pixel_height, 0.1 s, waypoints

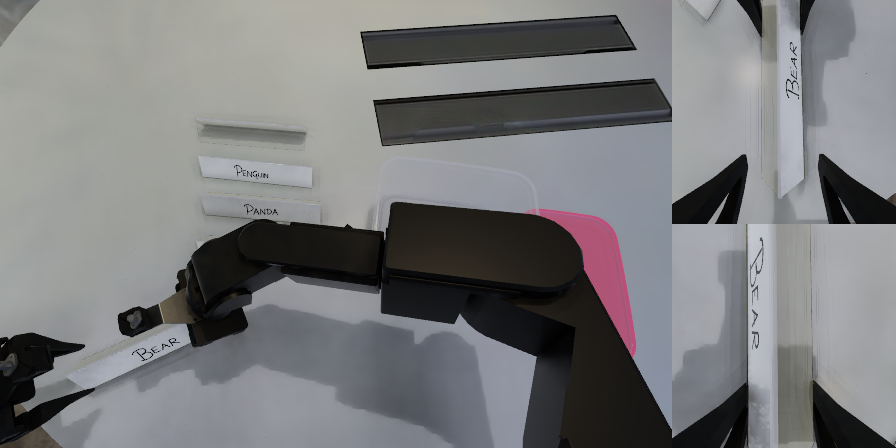R -190 545 68, -41 89 -20, -42 1 91, 43. L -323 494 -1, 44 86 27, 43 6 -90, 54. Camera 562, 2 92 39, 100 -2 0

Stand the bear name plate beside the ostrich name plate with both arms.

R197318040501500500457 L077370060497499498505
